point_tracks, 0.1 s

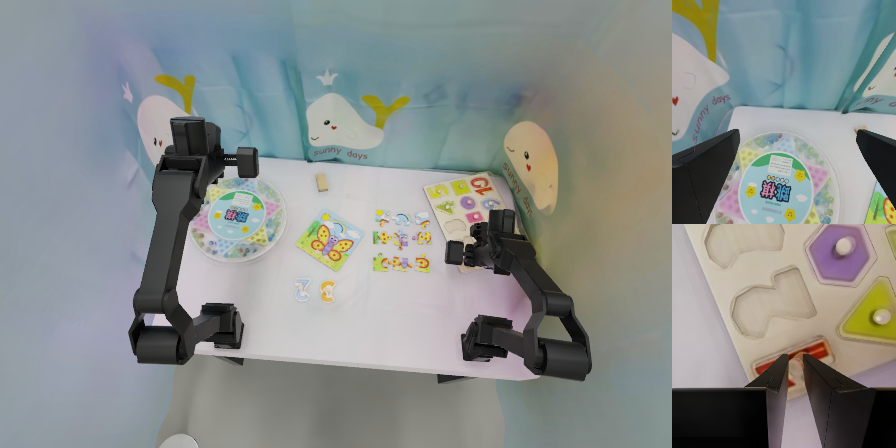R 380 94 993, 3 13 99, 99 12 -5, 8. L -257 -159 813, 1 -42 91, 100 3 1, 86. Camera 953, 1 -46 -89
0: (490.0, 255.9, 0.874)
1: (467.8, 257.2, 0.993)
2: (478.2, 258.5, 0.992)
10: (205.3, 168.6, 0.704)
11: (246.5, 154.8, 0.813)
12: (199.8, 153.4, 0.812)

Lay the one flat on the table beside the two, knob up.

0: (492.5, 253.6, 0.861)
1: (471.3, 255.3, 0.980)
2: (478.6, 256.2, 0.979)
10: (205.3, 168.6, 0.704)
11: (246.5, 154.8, 0.813)
12: (199.8, 153.3, 0.812)
